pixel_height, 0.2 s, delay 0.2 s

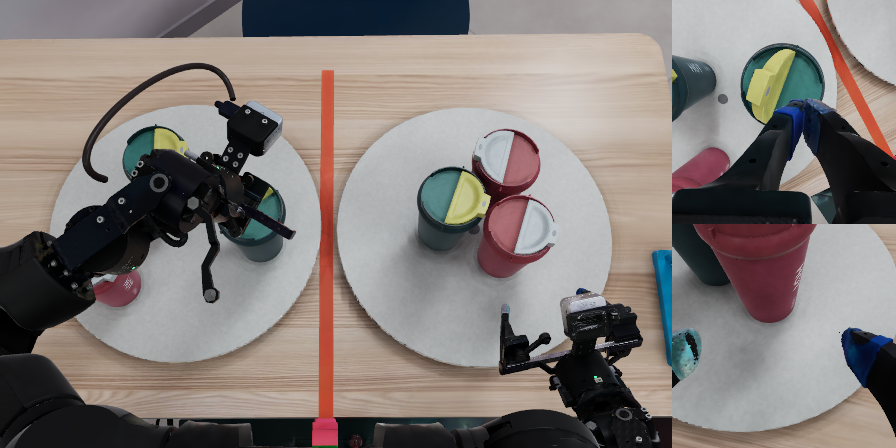R 247 848 199, -18 50 85, 98 1 20, 90. L -105 736 296, 20 92 34, 85 0 -53, 0. Camera 964, -1 94 34, 100 1 0

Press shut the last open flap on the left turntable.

R543302115500500500501 L241198197499497501500
